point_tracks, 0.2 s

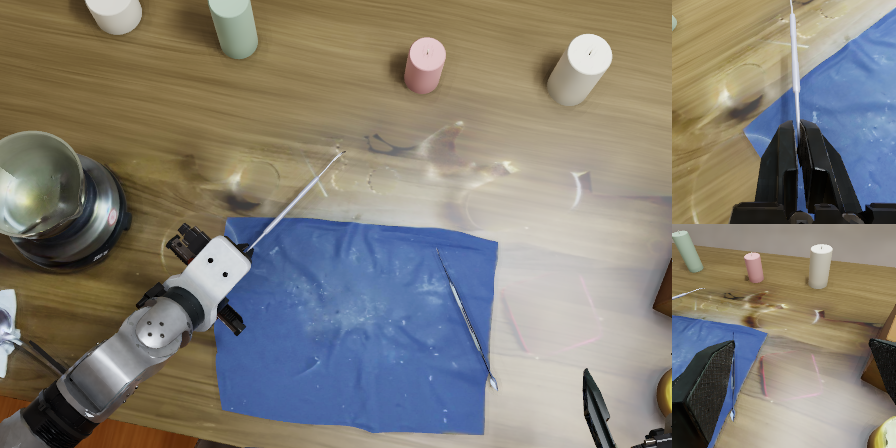R 277 139 782, -19 -84 51, 98 -16 10, 82. L -100 31 941, 48 -49 73, 72 69 -2, 2. Camera 973, 0 -24 -97
0: (684.3, 501.5, 0.721)
1: (580.6, 382.0, 0.777)
2: (684.0, 362.5, 0.787)
10: (181.0, 311.6, 0.853)
11: (254.0, 258.2, 0.940)
12: (239.6, 244.5, 0.941)

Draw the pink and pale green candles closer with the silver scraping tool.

0: (684.3, 501.4, 0.721)
1: (580.6, 382.0, 0.777)
2: (684.0, 362.3, 0.787)
10: (185.7, 293.0, 0.848)
11: (257.8, 240.1, 0.935)
12: (245.3, 227.3, 0.934)
